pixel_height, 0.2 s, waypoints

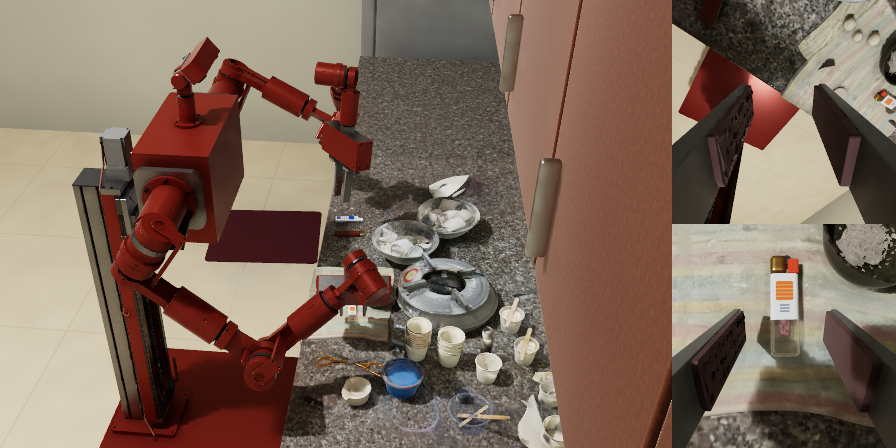R 39 1216 1416, 1 87 50, 100 0 -1, 47. L 15 1062 1685, -8 99 -15, 51 -8 -86, 35. Camera 1254, 0 56 83, 100 0 0

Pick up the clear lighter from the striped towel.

R353312034499498501488 L342194192
